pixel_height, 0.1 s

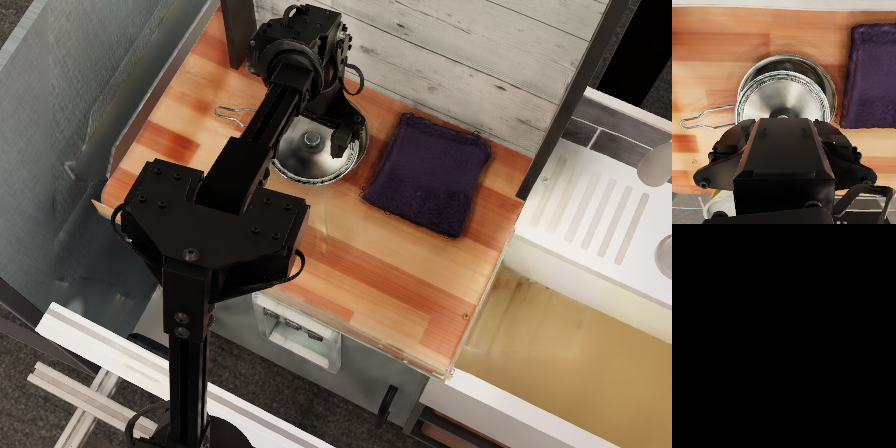R -23 805 396, -5 100 -8, 90 1 -43, 48. Camera 865, 0 94 35, 100 0 0

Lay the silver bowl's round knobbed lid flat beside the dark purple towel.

R312133055500500500501
